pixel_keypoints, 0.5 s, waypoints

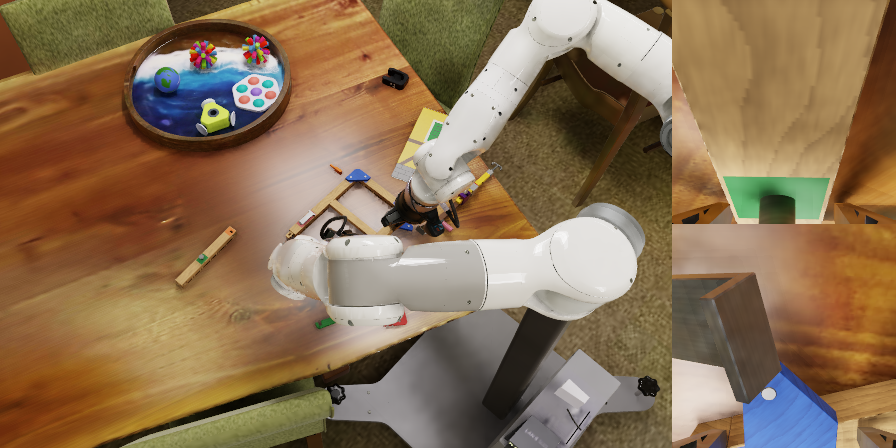R 148 -7 1369, -15 31 94, -84 46 -28, 45. L 77 47 1357, 48 -8 87, -74 -58 35, 35. Camera 1204, 0 -51 -86

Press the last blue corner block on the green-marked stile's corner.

R580468501569491497562497506 L510542500531527496538535505
